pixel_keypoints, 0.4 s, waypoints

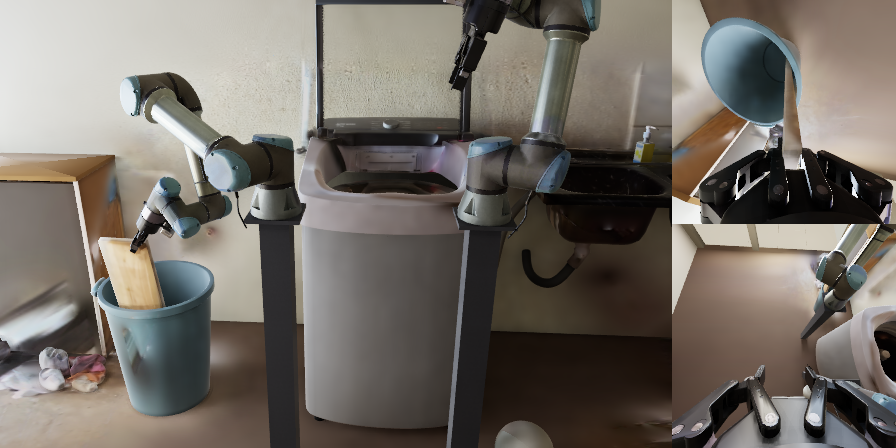R 247 -288 1184, -33 87 37, 7 -37 93, 66. L -691 81 1984, -54 64 55, -13 58 -80, 21. Camera 600, 0 -93 -36

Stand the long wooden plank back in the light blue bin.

R644205500622296502617287498 L313503500296548490306525508
